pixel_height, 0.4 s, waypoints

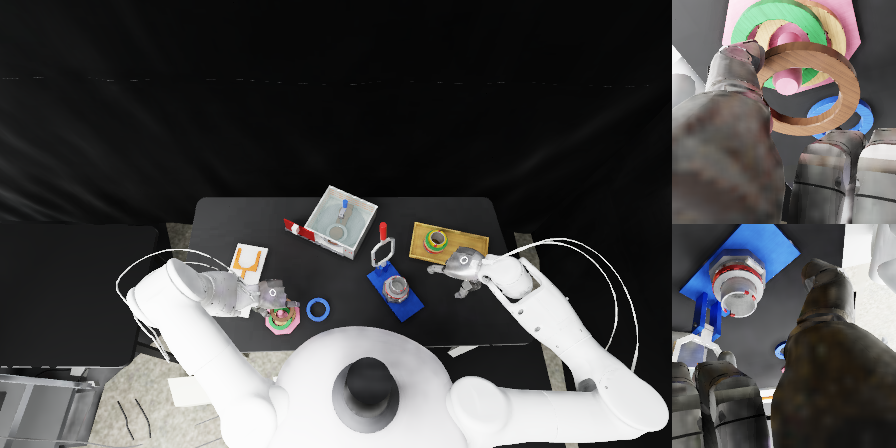R 323 1057 337, 0 100 1, 66 0 -75, 84, tips -53 -54 197, -49 -151 196, -18 -80 94, 2 -80 88, 23 -81 82. L -193 1215 302, -3 99 10, 93 0 37, 76, tips -50 60 197, -51 151 197, -17 77 97, 3 78 91, 24 78 85. Camera 1295, -1 90 45, 100 1 0

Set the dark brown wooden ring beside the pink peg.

R448281237500500500502t500499500i500501500 L277304111500500500495t500500500
